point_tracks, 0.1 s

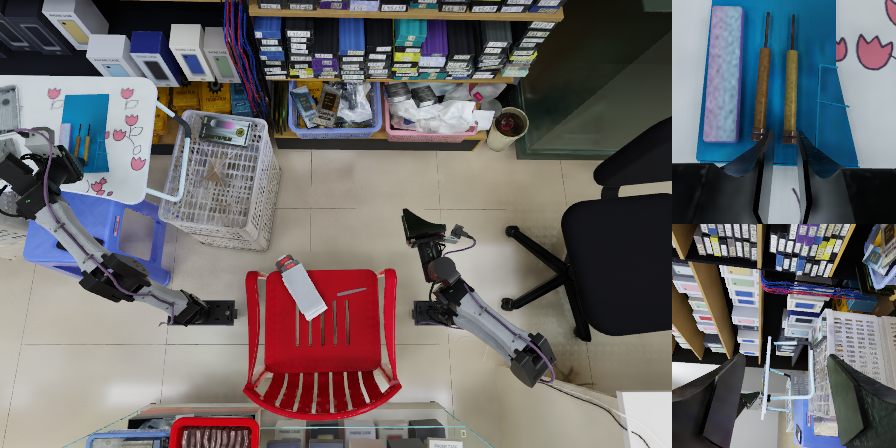R 203 -23 1110, -19 -96 23, 11 21 97, 69. L -719 -175 1079, -6 -70 71, 100 -7 2, 18. Camera 1738, 2 -23 -97
0: (417.2, 257.0, 1.083)
1: (408.5, 212.2, 1.067)
2: (406.3, 219.4, 1.153)
10: (57.3, 188.4, 0.994)
11: (83.5, 160.4, 1.080)
12: (69.7, 161.4, 1.079)

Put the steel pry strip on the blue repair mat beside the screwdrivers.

0: (417.1, 257.0, 1.083)
1: (408.4, 212.2, 1.066)
2: (406.2, 219.4, 1.154)
10: (53.3, 188.2, 0.971)
11: (79.9, 157.9, 1.052)
12: (65.4, 158.3, 1.051)
